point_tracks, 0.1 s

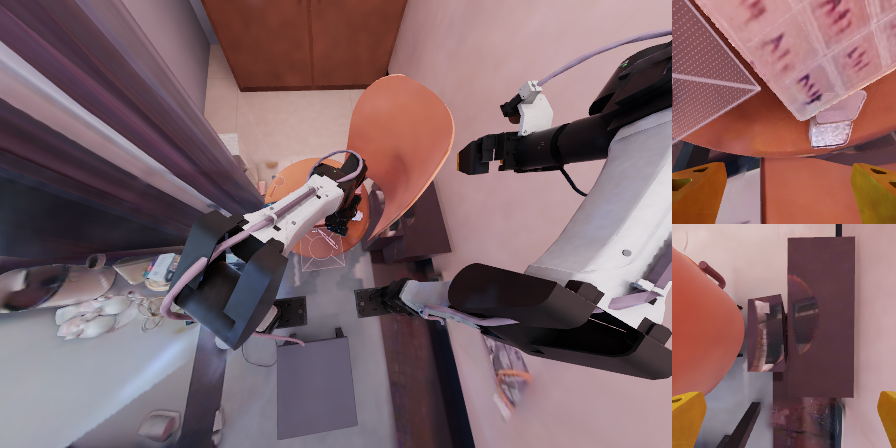R 317 -135 399, -11 -16 98, 99 -10 10, 94. L 33 -18 596, 20 26 94, 39 -91 17, 68. Camera 631, 6 -31 -95
0: (556.8, 146.1, 0.281)
1: (460.4, 162.0, 0.393)
2: (509.3, 158.6, 0.405)
10: (339.6, 204.5, 0.483)
11: (351.7, 205.8, 0.604)
12: (341.1, 230.8, 0.589)

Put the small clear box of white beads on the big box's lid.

0: (556.9, 146.0, 0.281)
1: (460.4, 161.9, 0.393)
2: (509.4, 158.5, 0.405)
10: (352.8, 194.4, 0.486)
11: (359.3, 199.7, 0.609)
12: (349.9, 222.5, 0.591)
